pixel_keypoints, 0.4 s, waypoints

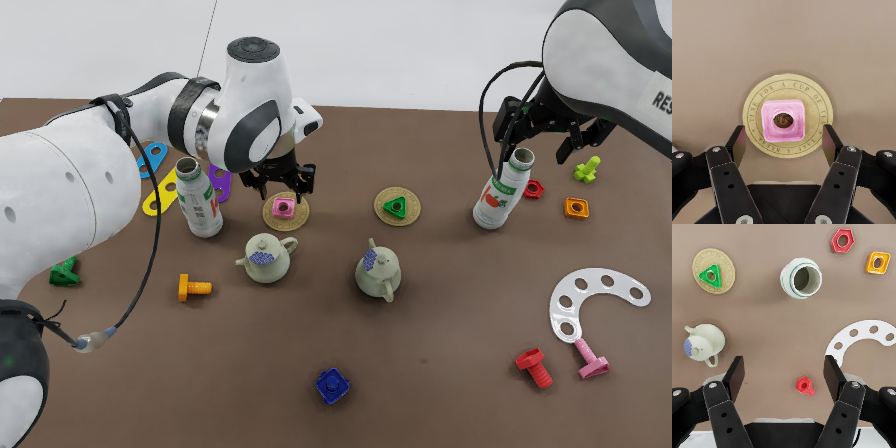R 283 -97 621, 0 50 87, 100 6 -4, 75. L -108 -54 856, 0 51 86, 99 11 -7, 68. Camera 762, 0 -51 -86

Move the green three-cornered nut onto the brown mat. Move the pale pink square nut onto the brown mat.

R615361731574429695624433696 L439402500470463500424456500
